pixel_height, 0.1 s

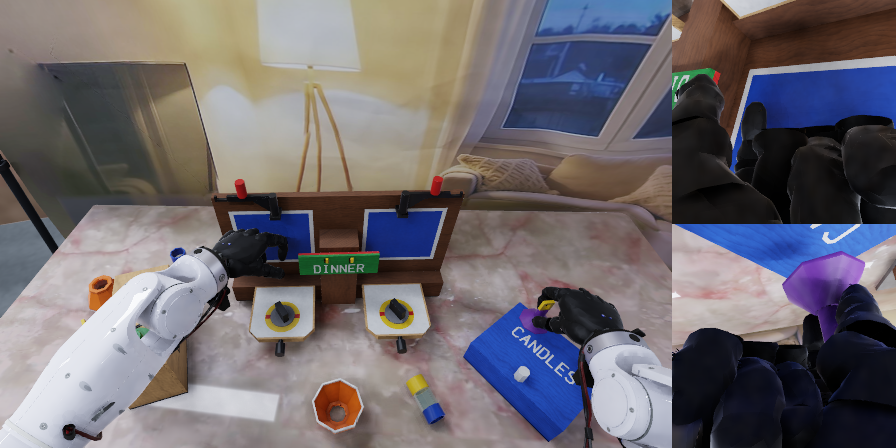R 382 594 374, -57 66 49, -64 2 -76, 12, tips -9 -137 176, -9 -163 178, -18 -134 104, -4 -136 98, 14 -135 95. L -104 556 455, 87 49 2, -2 0 100, 23, tips 12 137 194, 12 170 182, 1 131 108, 14 131 99, 30 132 94. Camera 723, 0 70 71, 100 0 0

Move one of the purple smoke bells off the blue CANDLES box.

R551304127503504499488t500500500i500500500 L282264168500500500502t500500500i500500500
